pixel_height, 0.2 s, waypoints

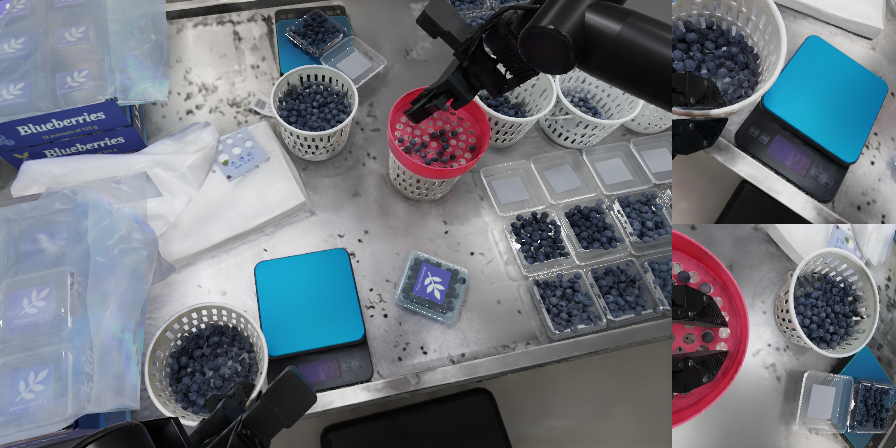R 160 667 542, -39 89 25, 55 0 84, 24. L -120 710 34, -1 92 40, 68 29 -67, 10. Camera 826, 1 91 41, 100 -1 0

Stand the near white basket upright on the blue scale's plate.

R413114149500500500499 L254389153501501502490
